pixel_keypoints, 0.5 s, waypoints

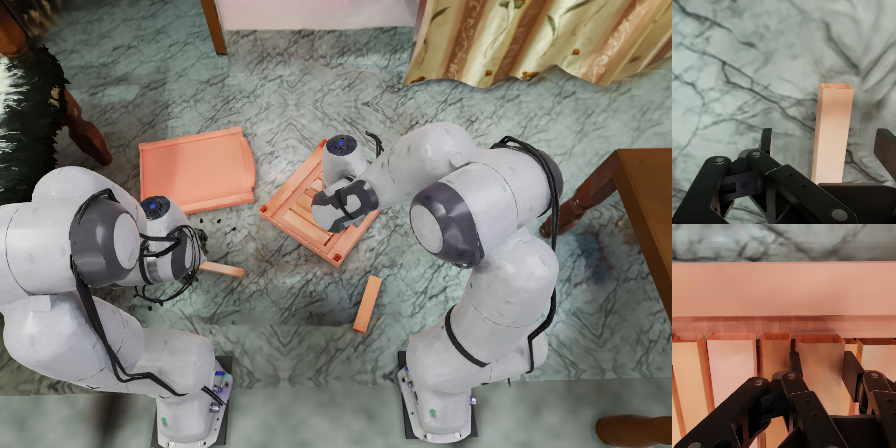R 5 -13 1196, -1 46 89, -58 72 -38, 35. L -382 118 1156, -2 45 89, 18 -88 45, 79. Camera 1114, 2 -46 -89

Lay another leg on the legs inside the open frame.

R502462499508480502494507497 L352537500369549492362576508
